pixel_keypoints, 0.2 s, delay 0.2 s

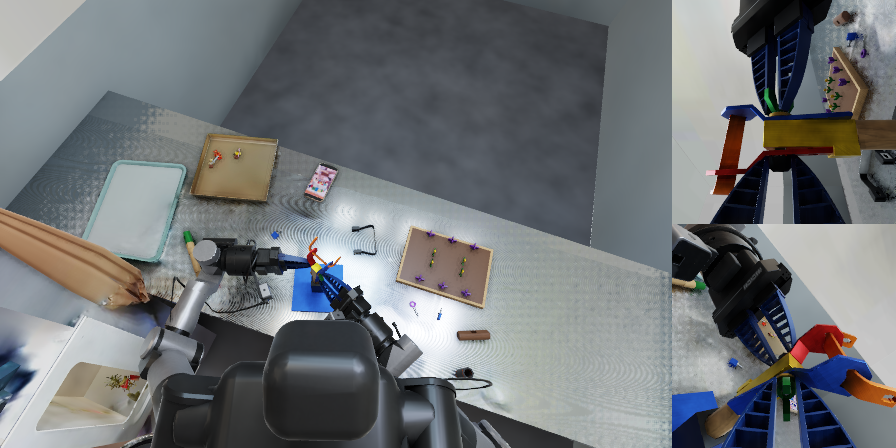R -33 149 1031, -67 -67 32, 49 -72 -48, 15. L -79 109 1051, 100 4 -1, -1 44 90, 18. Camera 1193, 2 -43 -90

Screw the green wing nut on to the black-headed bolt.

R517628499484588503492572497 L430555500473560492472556507
